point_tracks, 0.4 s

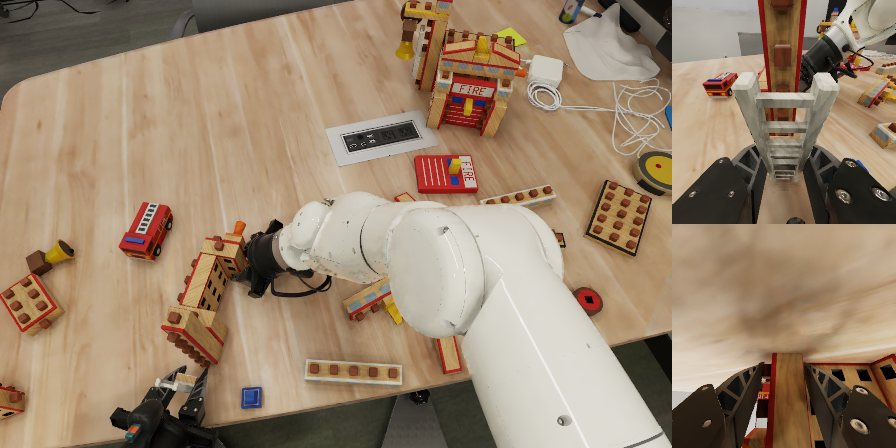R -188 77 796, -69 25 68, -19 85 -50, 43. L -225 239 655, 17 -51 84, 98 17 -10, 31. Camera 744, 0 -51 -86
0: (274.5, 251.7, 0.714)
1: (242.3, 249.8, 0.811)
2: (232.2, 279.3, 0.780)
10: (151.0, 450.1, 0.554)
11: (208.4, 379.8, 0.653)
12: (177.5, 373.1, 0.658)

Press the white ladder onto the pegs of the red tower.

0: (274.4, 251.6, 0.714)
1: (239.0, 259.5, 0.801)
2: (235.8, 268.9, 0.791)
10: (154.5, 450.6, 0.563)
11: (200.6, 384.1, 0.669)
12: (188.8, 381.7, 0.671)
